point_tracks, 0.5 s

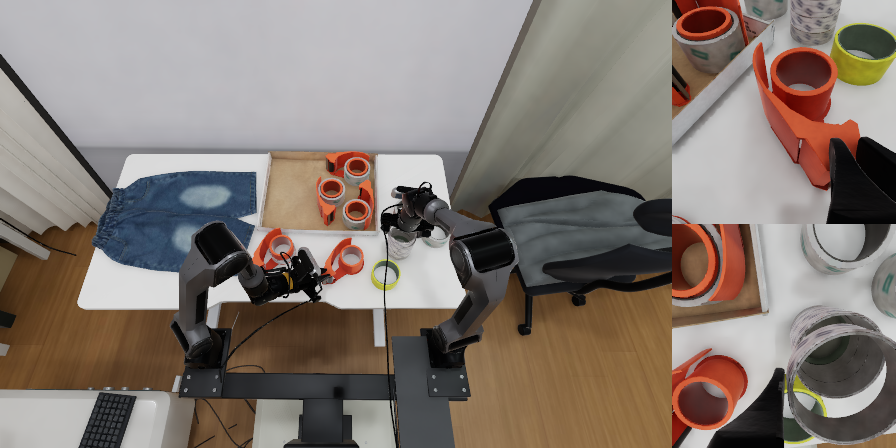R 199 22 1039, 1 36 93, 99 15 -6, 86. L -35 147 1029, 71 -7 70, 49 77 -42, 12. Camera 1061, 1 -48 -88
0: (410.8, 216.0, 0.927)
1: (385.1, 228.6, 1.043)
2: (420.9, 234.0, 1.036)
10: (291.5, 281.8, 0.945)
11: (326.8, 278.7, 1.022)
12: (321.6, 269.6, 1.035)

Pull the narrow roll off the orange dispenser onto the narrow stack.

0: (411.8, 215.8, 0.928)
1: (390.5, 228.6, 1.044)
2: (418.0, 232.8, 1.038)
10: (291.5, 281.8, 0.945)
11: (326.8, 278.7, 1.022)
12: (321.7, 269.7, 1.035)
